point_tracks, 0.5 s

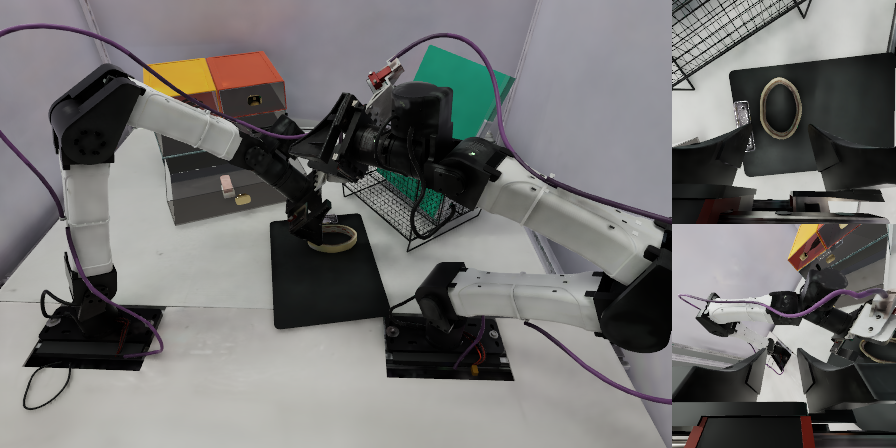R -43 -111 652, -79 -30 53, 48 24 85, 50. L -35 1 895, 69 54 48, 4 63 -77, 89. Camera 637, 0 -76 -65
0: (372.5, 170.8, 0.588)
1: (295.8, 143.7, 0.622)
2: (319.7, 161.1, 0.682)
10: (277.4, 192.0, 0.838)
11: (320.0, 241.1, 0.853)
12: (319.5, 208.9, 0.937)

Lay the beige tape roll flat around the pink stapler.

0: (372.5, 170.8, 0.588)
1: (296.0, 143.9, 0.623)
2: (319.5, 161.0, 0.681)
10: (277.8, 188.5, 0.835)
11: (321.0, 237.5, 0.851)
12: (320.8, 204.6, 0.934)
